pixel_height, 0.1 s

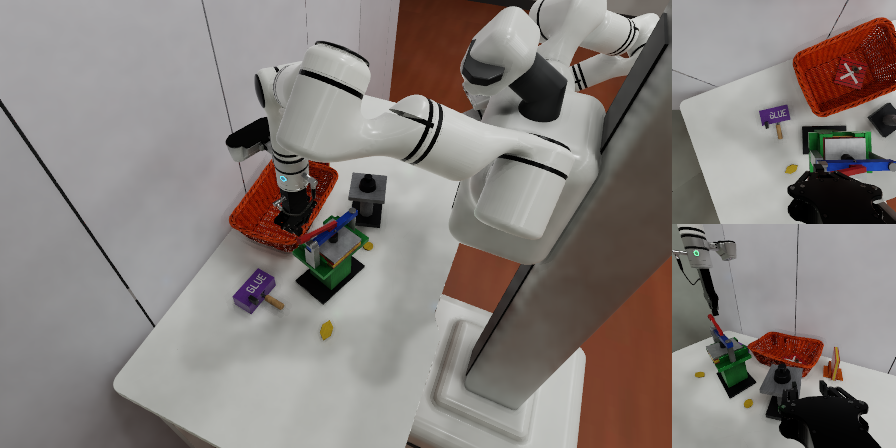R 178 720 846, -90 42 -11, -12 0 99, 39. L -78 675 549, 0 100 0, 69 0 72, 0. Camera 912, 0 77 64, 100 0 0

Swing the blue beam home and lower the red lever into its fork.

R408150192500500500499 L303232242500500500500
